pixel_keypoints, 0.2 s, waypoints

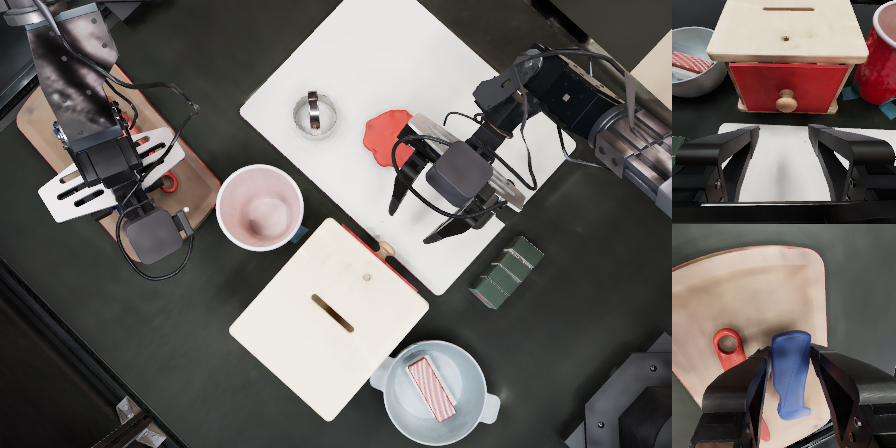R -261 -34 708, -22 24 94, -80 50 -32, 32. L 91 -2 671, -53 67 52, -76 -64 5, 45. Camera 741, 0 -8 -100

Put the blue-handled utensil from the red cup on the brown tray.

R276411517297452507282464522 L643384499553469500600526500
